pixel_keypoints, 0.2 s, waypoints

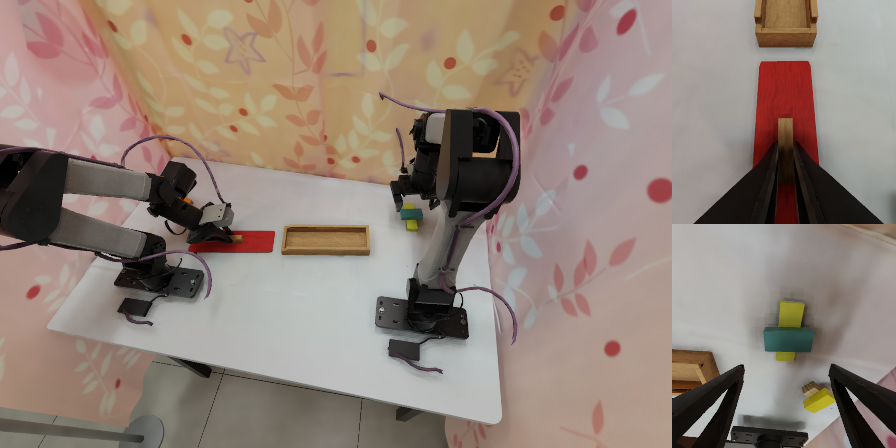R 210 -46 832, 1 63 78, 100 -7 4, 86. L -288 35 830, 63 47 61, 0 80 -61, 14. Camera 707, 0 -60 -80

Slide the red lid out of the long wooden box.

R586420506559469510594469507 L351487499393524503394515493
